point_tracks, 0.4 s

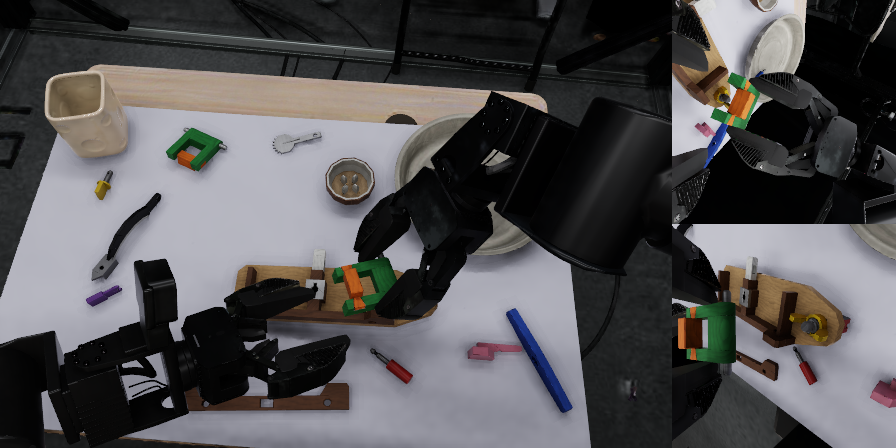R 41 69 623, -51 61 61, 27 79 -55, 55. L -3 101 608, 88 -24 40, 47 49 -74, 75. Camera 759, 0 -41 -91
0: (436.8, 220.6, 0.549)
1: (362.3, 257.4, 0.643)
2: (382.4, 312.7, 0.602)
10: (230.5, 349.3, 0.559)
11: (354.1, 341.4, 0.573)
12: (314.6, 289.5, 0.643)

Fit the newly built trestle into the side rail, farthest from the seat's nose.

0: (436.6, 220.6, 0.549)
1: (367.6, 272.2, 0.631)
2: (376.4, 296.5, 0.613)
10: (226.7, 340.0, 0.571)
11: (348.9, 339.6, 0.576)
12: (315.6, 278.9, 0.643)
